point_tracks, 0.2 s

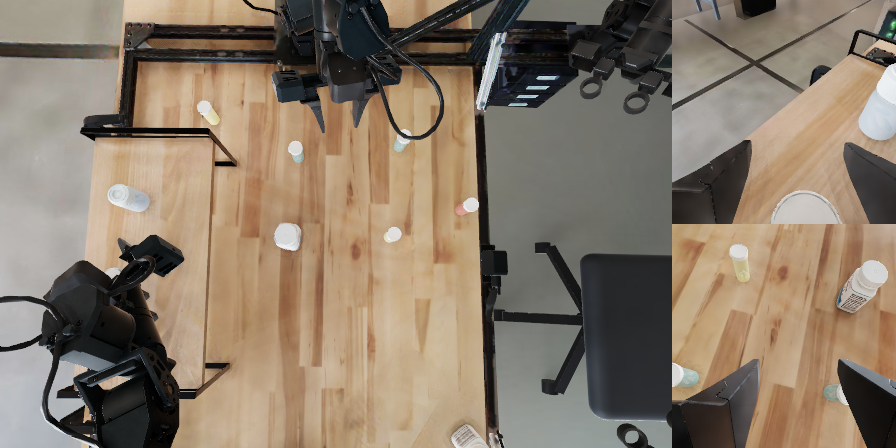R 5 -165 590, 4 71 70, -97 19 -13, 50. L -341 52 539, -58 -58 58, 75 -65 10, 59. Camera 730, 0 -13 -99
0: (335.4, 44.2, 0.506)
1: (359.7, 119.2, 0.595)
2: (317.6, 125.9, 0.586)
10: (126.1, 317.4, 0.470)
11: (127.7, 241.2, 0.543)
12: (84.1, 276.8, 0.535)

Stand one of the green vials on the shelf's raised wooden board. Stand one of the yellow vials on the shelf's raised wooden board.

0: (352.3, 42.9, 0.513)
1: (379.4, 108.4, 0.610)
2: (340.8, 122.7, 0.601)
10: (118.6, 327.0, 0.441)
11: (124.2, 245.2, 0.516)
12: (76.9, 281.6, 0.507)
